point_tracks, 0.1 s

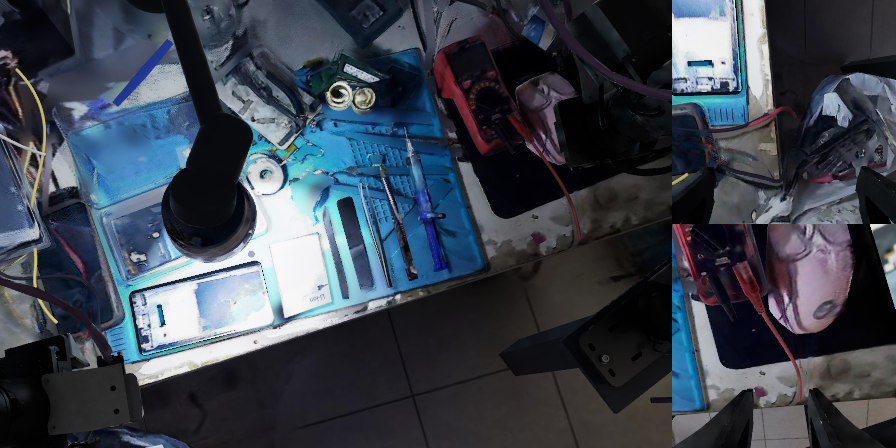R 264 -91 780, -4 6 100, 98 -21 5, 28. L -252 178 719, 23 17 96, 22 95 -22, 71. Camera 875, 0 -23 -97
0: (630.1, 116.4, 0.661)
1: (559.4, 143.9, 0.779)
2: (601.8, 134.9, 0.782)
10: (0.3, 413.6, 0.604)
11: (89.0, 450.1, 0.709)
12: (75.9, 358.2, 0.729)

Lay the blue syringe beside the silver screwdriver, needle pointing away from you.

done
